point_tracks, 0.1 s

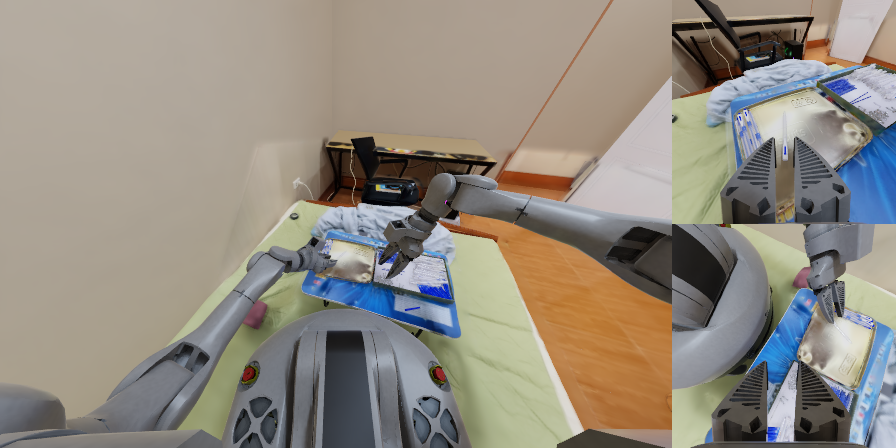R 178 161 675, -34 75 56, -22 -65 73, 54. L -19 162 860, 48 15 86, 75 43 -50, 32. Base. Camera 730, 1 -75 -66
0: (403.7, 245.9, 0.607)
1: (390.1, 277.7, 0.648)
2: (381.5, 260.8, 0.702)
10: (317.0, 260.0, 0.756)
11: (336.2, 262.6, 0.847)
12: (327.7, 256.5, 0.873)
base: (0.000, 0.000, 0.000)

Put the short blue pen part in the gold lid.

0: (403.6, 245.9, 0.607)
1: (390.1, 277.8, 0.648)
2: (381.3, 260.6, 0.702)
10: (314.5, 257.6, 0.734)
11: (334.5, 260.2, 0.825)
12: (325.5, 253.9, 0.851)
